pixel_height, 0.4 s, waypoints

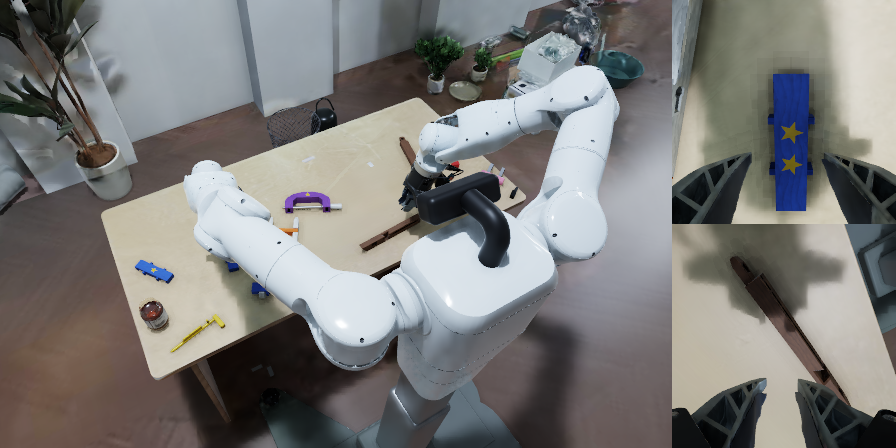R 190 996 860, -26 97 1, -1 0 -100, 21. L -295 1058 762, 1 100 0, -96 1 -29, 50. Camera 1099, 0 78 62, 100 0 0

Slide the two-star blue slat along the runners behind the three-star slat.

R403205103500500500499 L230249026499500502499
